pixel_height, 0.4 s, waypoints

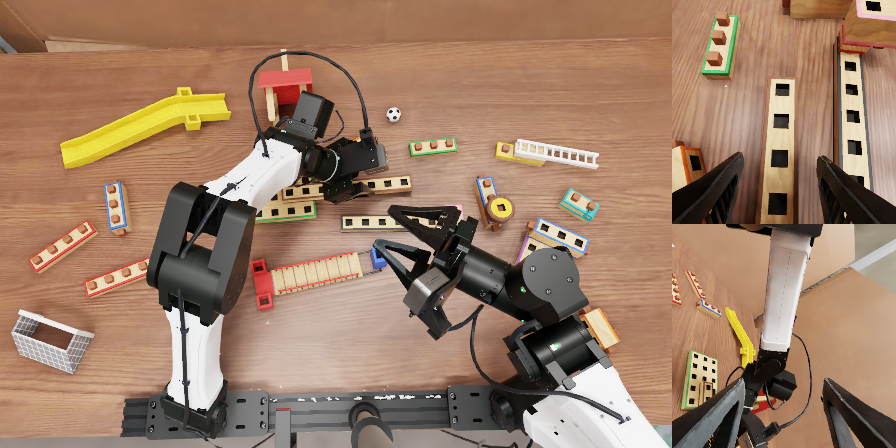R 65 561 193, -88 -2 47, 25 -87 42, 53. L 54 815 380, 70 71 7, 10 0 -100, 54. Camera 872, -1 94 34, 100 1 0

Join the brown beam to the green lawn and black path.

R390230311500500500501 L373187024499500500501
